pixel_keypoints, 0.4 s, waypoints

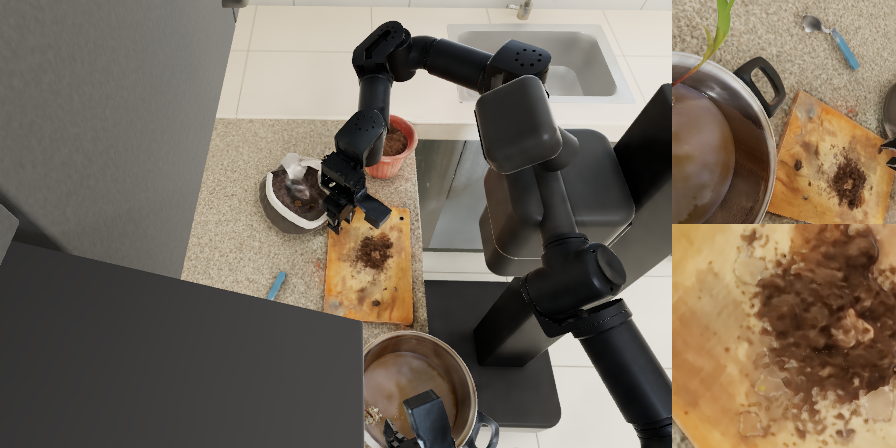R 13 -1 1184, -2 54 84, -66 63 -41, 37. L 113 327 749, -20 -12 97, 94 -28 17, 41. Camera 1054, 0 -53 -85

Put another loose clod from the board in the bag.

R507463509514490509499514508 L599862500585790500553808501
